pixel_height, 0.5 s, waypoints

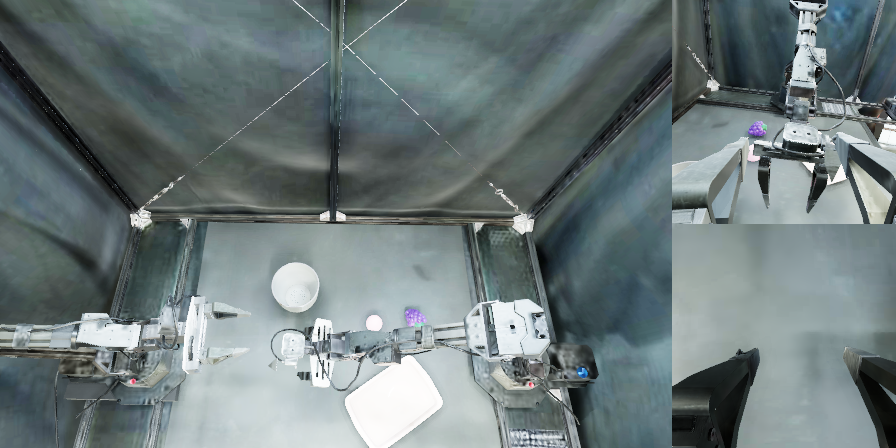R -61 1062 169, -57 82 1, 3 1 100, 67. L -167 851 187, 100 -2 7, 6 -13 -99, 67. Camera 1135, 2 89 46, 100 -2 0

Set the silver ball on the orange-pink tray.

R374320091494526442500 L245332284500500500500
